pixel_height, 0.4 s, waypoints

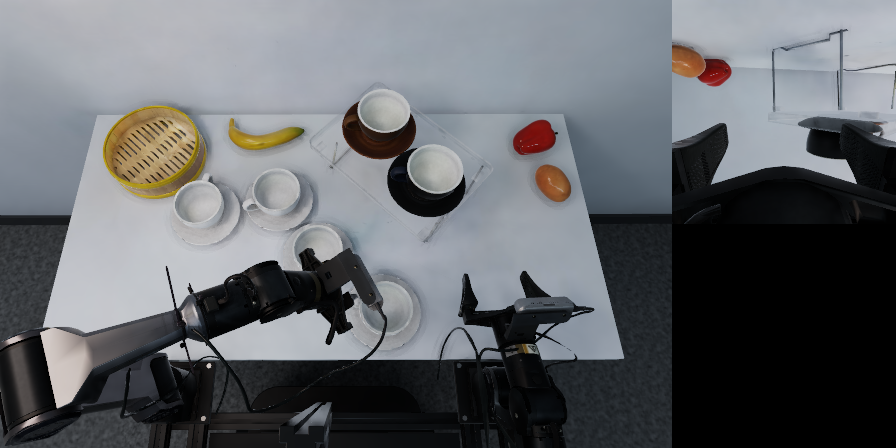R 290 737 186, -2 31 95, -100 4 -4, 99. L 15 708 164, 46 86 22, -45 1 89, 34. Camera 881, 0 93 37, 100 0 0

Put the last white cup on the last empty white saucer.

R496280144500500500501 L316297219509500485501
